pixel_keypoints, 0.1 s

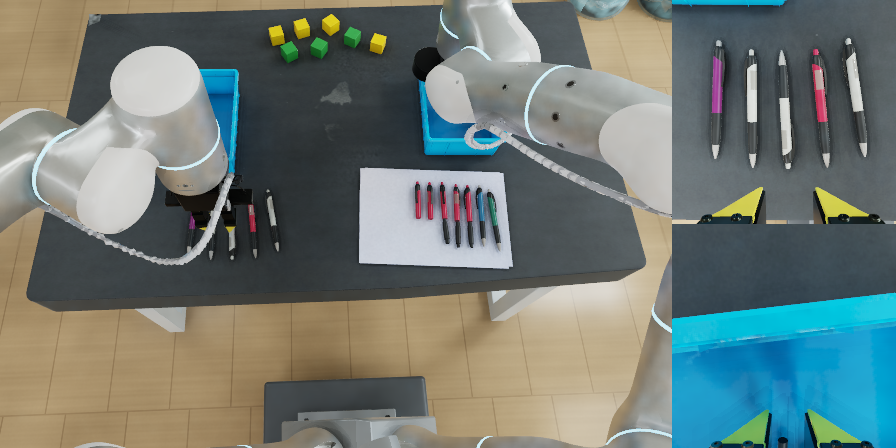R 246 -268 1133, -2 38 92, 12 -92 38, 15. L -204 1 894, -1 38 93, 100 -3 3, 23. Camera 967, 1 -38 -92

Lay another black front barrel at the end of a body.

R623270505610331506610316504 L369457500399501500371501500
